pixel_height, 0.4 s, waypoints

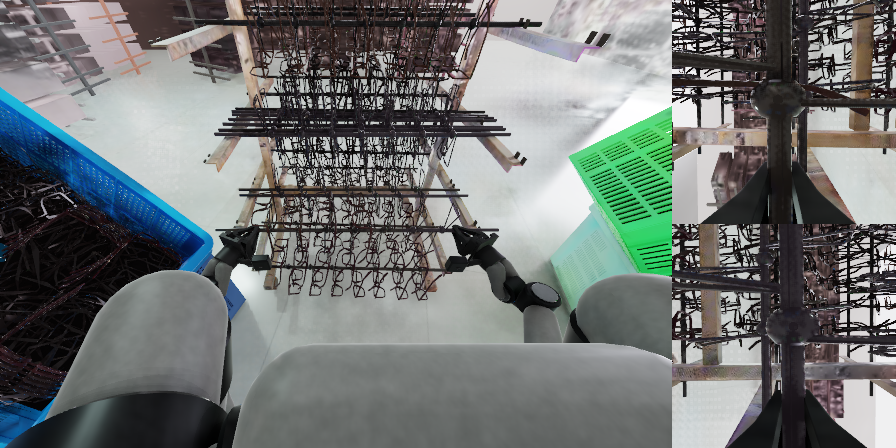R 344 487 453, -42 1 91, -1 -100 0, 9. L -229 494 459, 40 0 91, 1 100 0, 9. Base. Camera 974, 0 72 70, 100 0 0

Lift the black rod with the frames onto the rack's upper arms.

R464225528499500500495 L249225523499500500495
